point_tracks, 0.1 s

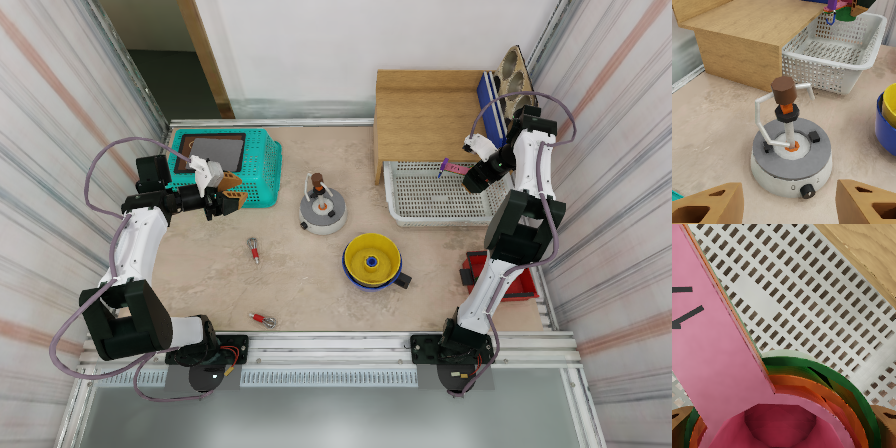R 381 -124 992, -22 25 94, 74 -59 33, 66. L -226 -82 864, 87 -22 44, 43 78 -45, 38. Camera 960, -1 -48 -88
0: (506.0, 159.2, 0.879)
1: (467.0, 186.8, 0.978)
2: (486.5, 169.3, 1.006)
10: (186.3, 198.6, 0.811)
11: (243.7, 198.3, 0.851)
12: (236.1, 180.1, 0.877)

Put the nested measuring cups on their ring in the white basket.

0: (501.1, 166.7, 0.908)
1: (465.0, 190.3, 1.013)
2: (483.4, 173.5, 1.035)
10: (186.3, 198.6, 0.811)
11: (243.7, 198.4, 0.851)
12: (236.1, 180.0, 0.877)
